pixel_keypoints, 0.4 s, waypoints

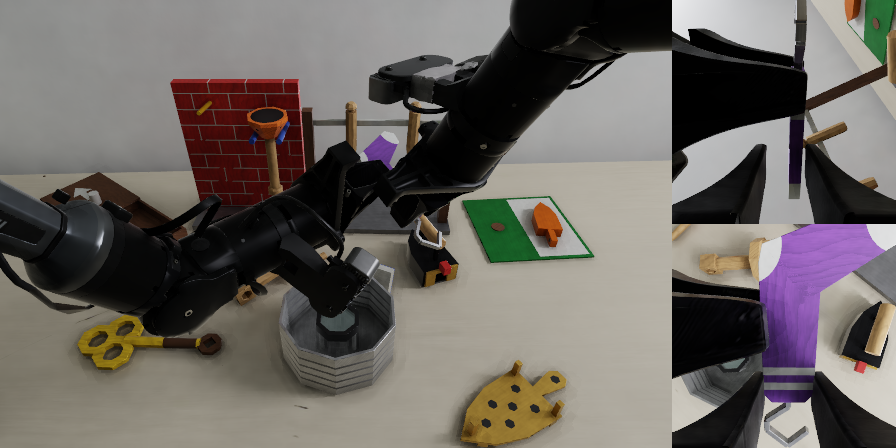R 79 -18 458, -31 53 79, 78 -34 53, 29. L 36 -42 462, 75 -41 52, -29 51 81, 24. Camera 452, -2 -78 -62

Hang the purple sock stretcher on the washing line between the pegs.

R645348500571478517585469484 L451505522535451519549417530
